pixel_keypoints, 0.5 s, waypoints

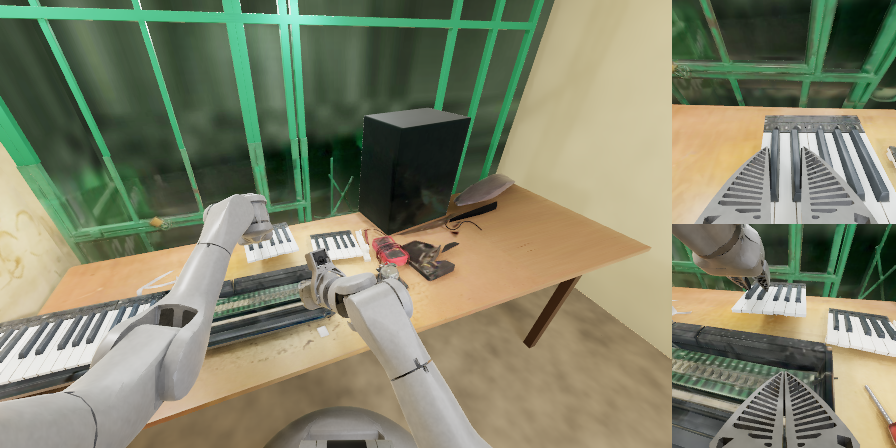R -89 171 767, -39 13 91, 87 -27 41, 0. L -276 47 911, -28 20 94, 92 -21 32, 39. Base. Camera 638, 0 -84 -55

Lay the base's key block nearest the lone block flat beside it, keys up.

R483595500 L425523543427529531421532545 B500500500
